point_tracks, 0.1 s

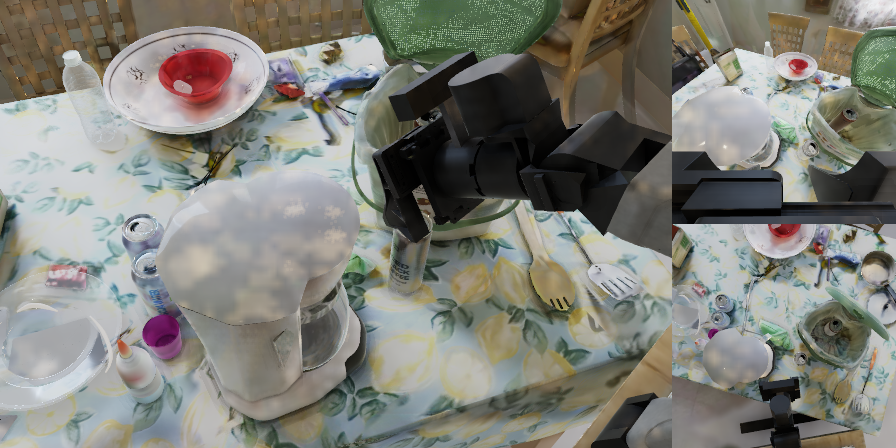R 89 -23 694, -52 -7 85, 74 -53 41, 74. Camera 866, 0 -62 -79
0: (493.9, 208.1, 0.591)
1: (385.8, 225.4, 0.674)
2: (443.5, 182.7, 0.713)

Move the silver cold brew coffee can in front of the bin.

0: (488.5, 222.9, 0.626)
1: (392.1, 223.8, 0.719)
2: (455.6, 191.5, 0.749)
